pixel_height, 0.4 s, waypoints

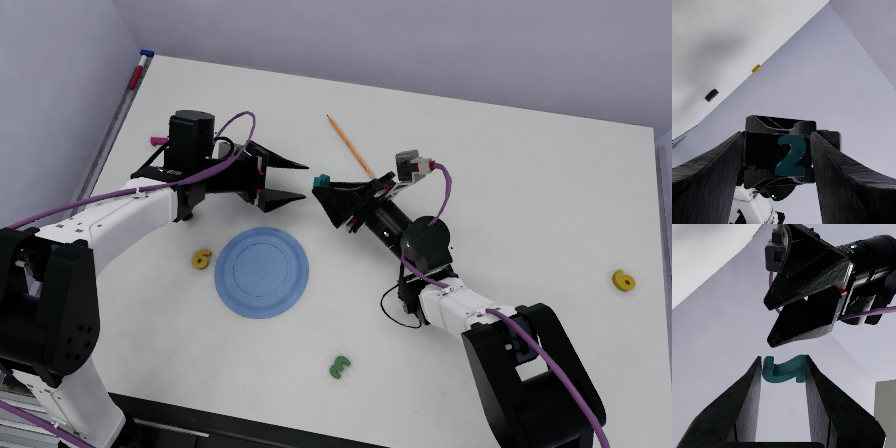R -12 644 315, -68 -12 72, -47 -68 -56, 35. L -64 671 341, 84 47 27, 15 -67 73, 48. Camera 779, 0 93 36, 100 0 0

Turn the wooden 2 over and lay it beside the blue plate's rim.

R327189133499500499465 L298180113501502497499
